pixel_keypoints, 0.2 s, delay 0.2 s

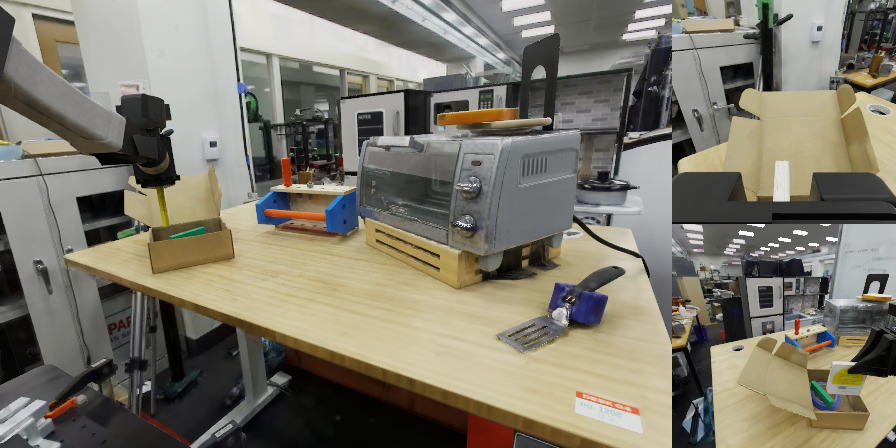R -385 -84 797, -38 -2 92, 91 -15 37, 11. Camera 289, -6 -96 -27

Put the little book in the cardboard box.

R311438483312444487321442482
